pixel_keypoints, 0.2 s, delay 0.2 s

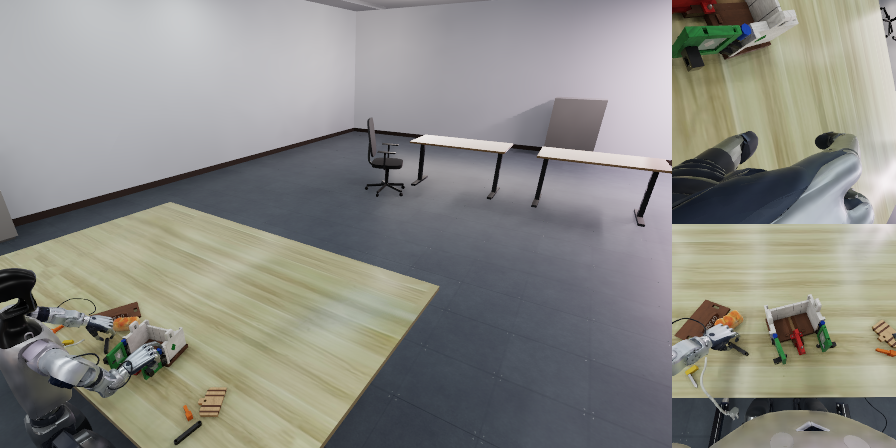R -606 440 1217, 16 26 95, 55 -83 14, 41, tips -2 69 136, 0 124 134, -12 81 87, -26 81 86, -39 85 77. L -983 492 1554, 7 95 29, 89 -19 42, 21, tips 3 80 132, 2 115 133, 12 82 88, 27 82 88, 40 85 79. Camera 1109, 0 -91 -41

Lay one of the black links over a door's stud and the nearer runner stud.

R296700500314709500328681501i500499500m500500500r500500500 L266639503280673505266679502t500501500r500500500l500500500
